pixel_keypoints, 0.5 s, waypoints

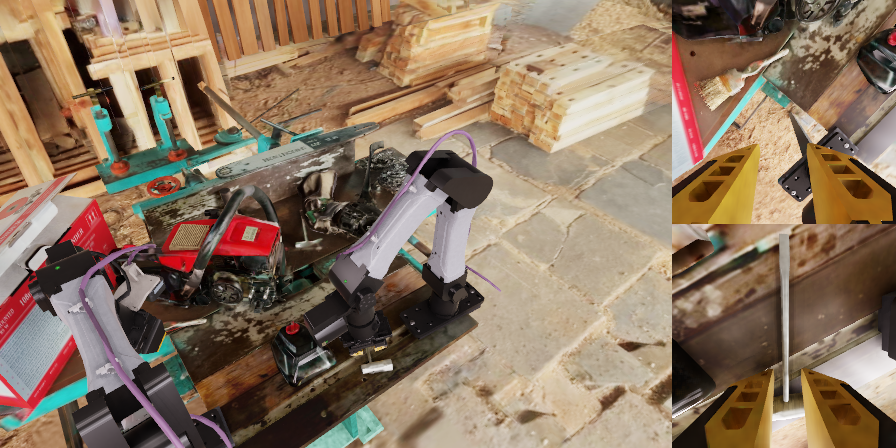R 66 258 946, 16 66 74, 97 -24 1, 22. L -344 202 796, 9 50 86, 97 16 -19, 42. Camera 837, 0 -75 -66

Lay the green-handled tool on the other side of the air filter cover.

R524577477521630479538624480 L271638500323675499291665501
